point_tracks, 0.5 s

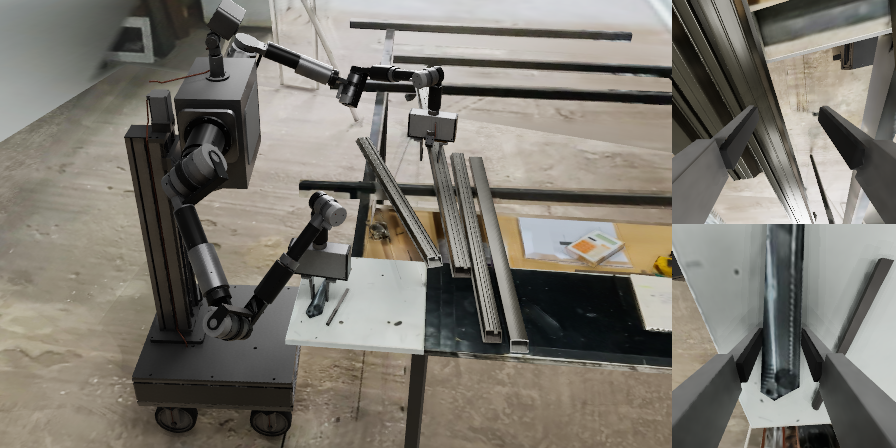R -41 188 1900, 0 83 56, 98 12 -17, 31. L 310 -218 2395, 0 83 56, -96 -15 22, 50. Base. Camera 1241, 0 -83 -56
0: (319.8, 259.2, 1.832)
1: (310.7, 294.4, 1.904)
2: (329.8, 297.1, 1.896)
10: (432.6, 125.3, 2.328)
11: (419.5, 156.7, 2.403)
12: (440.4, 159.5, 2.387)
base: (0.000, 0.000, 0.000)

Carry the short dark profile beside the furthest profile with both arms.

0: (319.7, 259.2, 1.832)
1: (307.5, 294.0, 1.906)
2: (332.8, 297.6, 1.894)
10: (432.6, 125.3, 2.328)
11: (416.2, 156.4, 2.405)
12: (443.7, 160.0, 2.385)
